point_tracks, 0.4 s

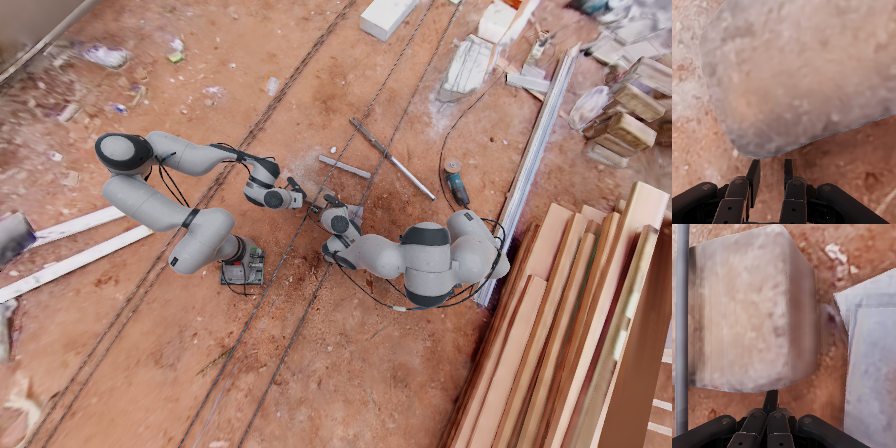R -85 -57 1157, -28 -17 94, 80 50 33, 0. L -241 -135 1175, -2 -13 99, 64 76 11, 24. Camera 1138, 0 -23 -97
0: (325.0, 216.2, 1.044)
1: (317.9, 212.0, 1.154)
2: (321.1, 214.0, 1.161)
10: (285.5, 198.7, 1.056)
11: (292.9, 201.6, 1.178)
12: (287.3, 195.1, 1.173)

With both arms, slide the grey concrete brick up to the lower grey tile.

0: (326.2, 213.9, 1.051)
1: (318.9, 209.9, 1.160)
2: (322.1, 211.9, 1.167)
10: (287.7, 197.1, 1.061)
11: (294.9, 200.0, 1.182)
12: (289.4, 193.7, 1.177)
